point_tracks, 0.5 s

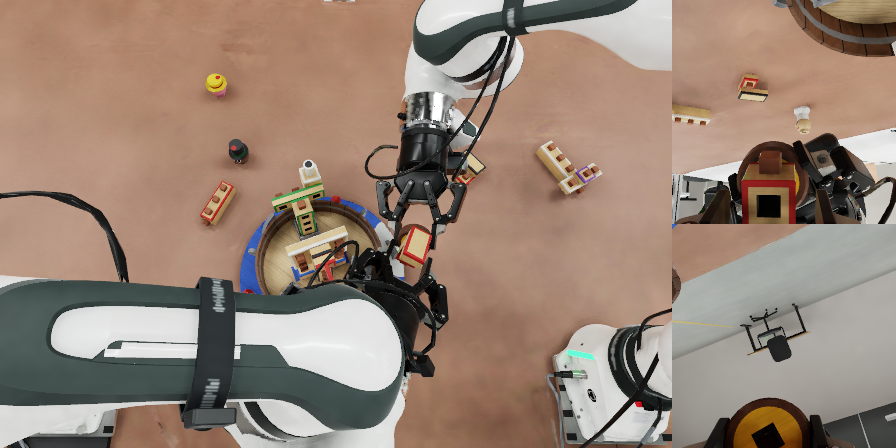R 122 28 604, -13 98 -14, 92 7 -38, 52. L 105 46 568, 35 -56 76, -88 -46 7, 55. Camera 849, 0 -32 -95
0: (422.4, 167.1, 0.621)
1: (392.0, 239.9, 0.617)
2: (438.7, 243.9, 0.590)
10: (388.5, 316.7, 0.477)
11: (385.5, 243.9, 0.570)
12: (432.0, 268.1, 0.565)

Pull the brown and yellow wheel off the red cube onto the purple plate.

0: (422.3, 167.1, 0.621)
1: (404.2, 240.9, 0.609)
2: (425.2, 242.7, 0.597)
10: (390.8, 316.4, 0.480)
11: (387.1, 244.0, 0.573)
12: (433.8, 268.2, 0.568)
